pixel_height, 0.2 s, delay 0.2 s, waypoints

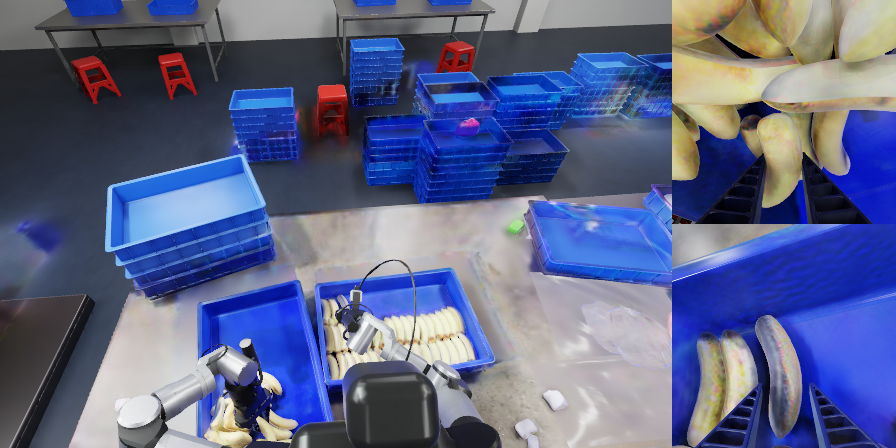R 35 1215 705, -17 66 73, 97 23 2, 42. L -240 1192 296, 13 95 -27, 57 14 81, 31. Camera 1253, -1 71 70, 100 1 0

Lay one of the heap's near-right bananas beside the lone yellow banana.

R350304124501469501509 L270400136501483500483
